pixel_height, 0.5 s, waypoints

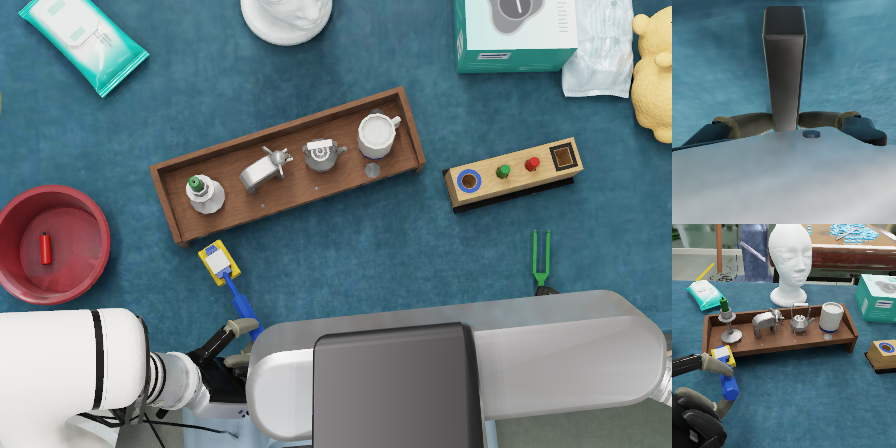R 300 1072 53, 4 80 59, -100 0 6, 17, tips -6 79 129, -6 122 136, -13 89 82, -31 89 77, -50 95 73. L -100 948 14, 60 30 74, 16 86 -48, 17, tips -6 74 128, -5 117 135, 6 83 82, 24 84 76, 43 90 74. Camera 1111, 0 99 15, 100 0 0

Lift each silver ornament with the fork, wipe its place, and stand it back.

R548302031500500500483t500500500i500500500 L258327163500500500483t500499500i500499500r500500500
